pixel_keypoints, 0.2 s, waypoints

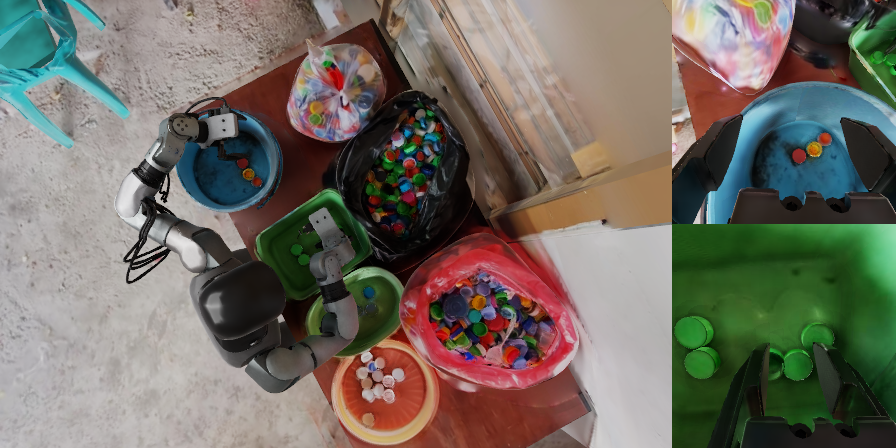R -16 30 1417, -16 -20 97, 88 -48 4, 34. L -213 -198 1287, 72 1 70, 7 99 -8, 81. Camera 1454, 0 -7 -100

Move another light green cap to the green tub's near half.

R507530500490515499512504499 L362362499409406499407338500
